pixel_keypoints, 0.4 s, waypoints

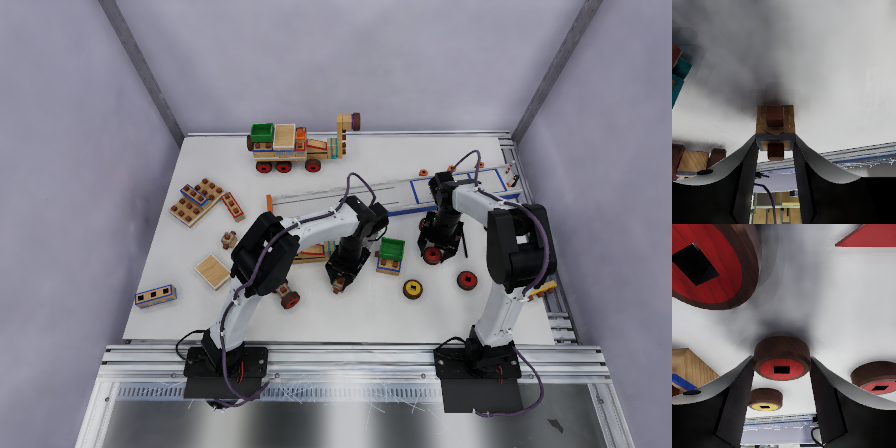R 273 85 1040, 2 52 85, 93 30 -21, 51. L 11 156 989, -7 63 77, 87 41 -27, 31. Camera 960, -2 -51 -86

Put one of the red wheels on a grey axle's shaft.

R608511487591542482602547491 L508546488507587493500581485
